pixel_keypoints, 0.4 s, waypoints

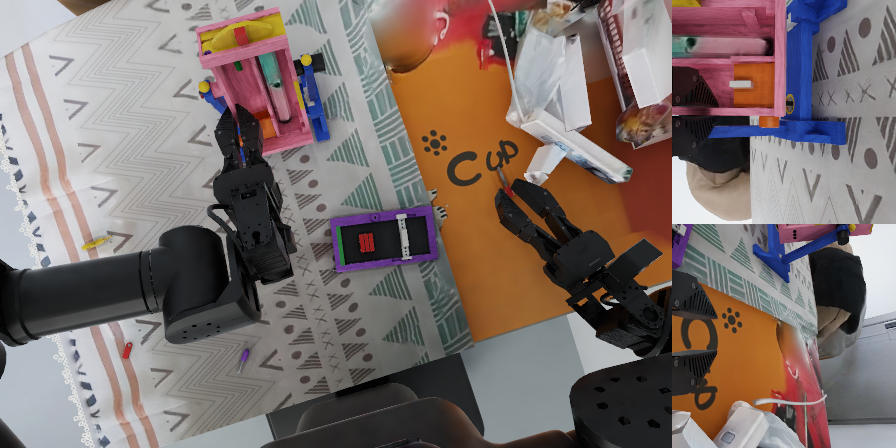R 289 -51 730, -53 -73 43, 85 -48 23, 30. L -150 -162 666, -23 -84 48, -97 26 -1, 7. Camera 808, 1 1 -100

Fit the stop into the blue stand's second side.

R726581579677496566703480551 L412435500395343500408338500
